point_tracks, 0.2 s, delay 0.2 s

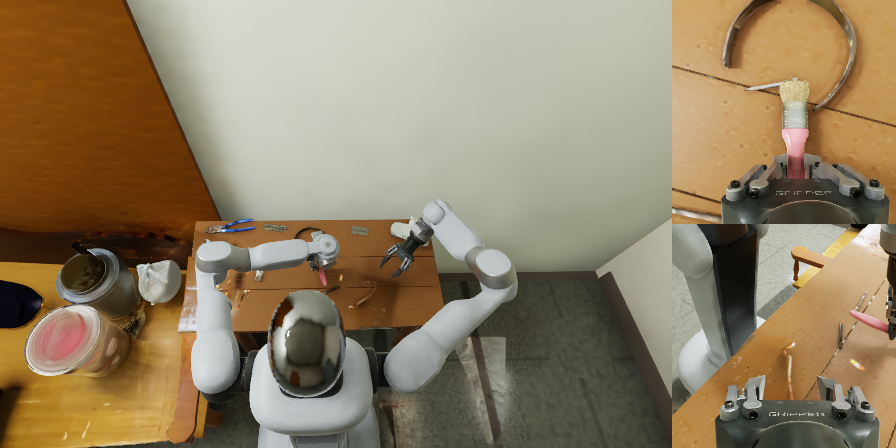R 189 182 1373, -58 74 35, -60 -67 43, 56. L -67 182 1500, -10 32 94, 96 -23 18, 18. Camera 1391, 2 -54 -84
0: (406.8, 249.7, 1.331)
1: (393.0, 279.9, 1.356)
2: (379.6, 265.1, 1.389)
10: (321.4, 261.8, 1.387)
11: (324.1, 267.1, 1.504)
12: (315.2, 269.5, 1.497)

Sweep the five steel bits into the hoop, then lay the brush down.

10: (321.8, 261.3, 1.389)
11: (322.1, 267.1, 1.504)
12: (317.5, 268.5, 1.500)
